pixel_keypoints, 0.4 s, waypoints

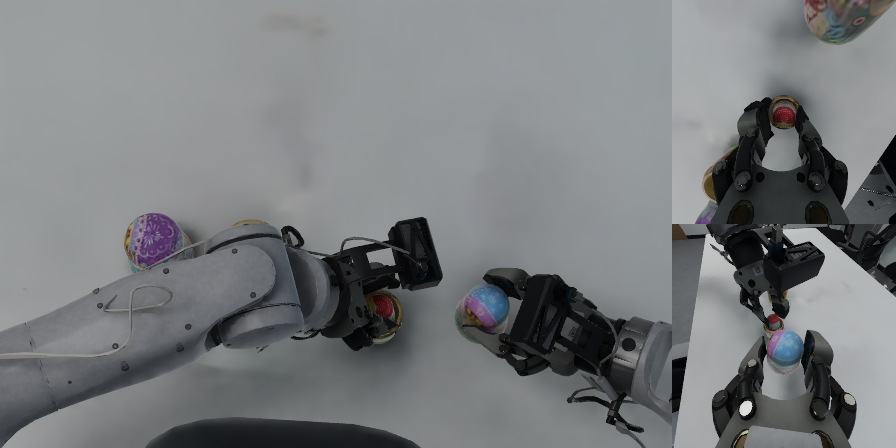R 148 83 1116, -85 -27 45, 40 -89 23, 51. L 49 92 1196, 51 14 85, 25 92 -30, 30. Camera 1240, 0 -31 -95

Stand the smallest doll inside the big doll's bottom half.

R755677500635654502652588498 L488610493548646495540601492
